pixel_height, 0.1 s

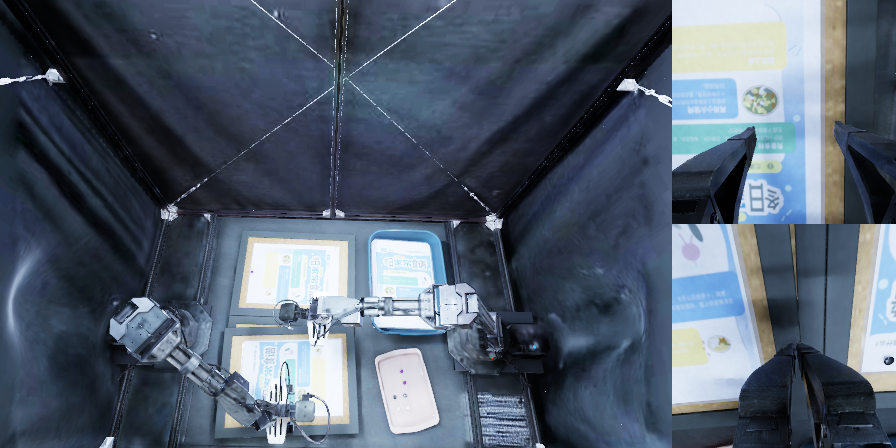R -22 1174 238, -11 99 1, 7 -1 100, 0. L -89 1179 13, 36 93 7, 3 6 -100, 63. Camera 1238, 3 90 44, 100 -3 0

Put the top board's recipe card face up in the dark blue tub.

R318326059500500500500 L293406054500500500501
